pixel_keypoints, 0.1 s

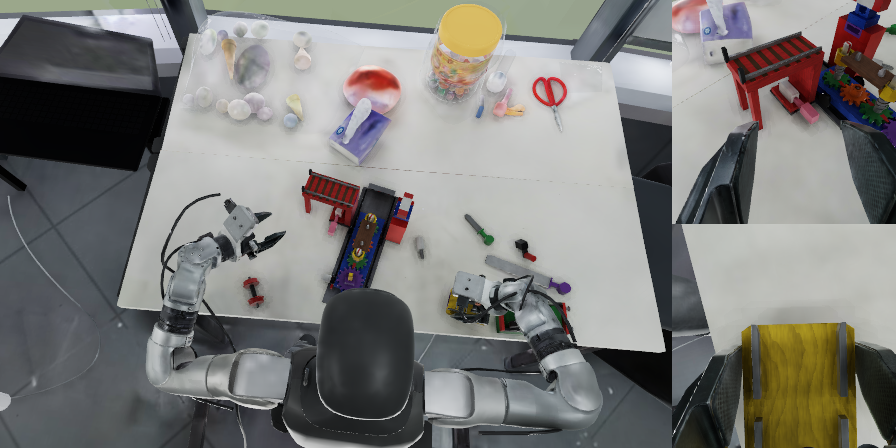R 259 165 962, -48 20 85, 30 -87 38, 60. L -124 2 903, 73 -37 58, 61 73 -30, 45. Camera 993, 2 -39 -92

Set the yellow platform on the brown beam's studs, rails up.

R665609498617636500623593495 L386537500449521499428482501
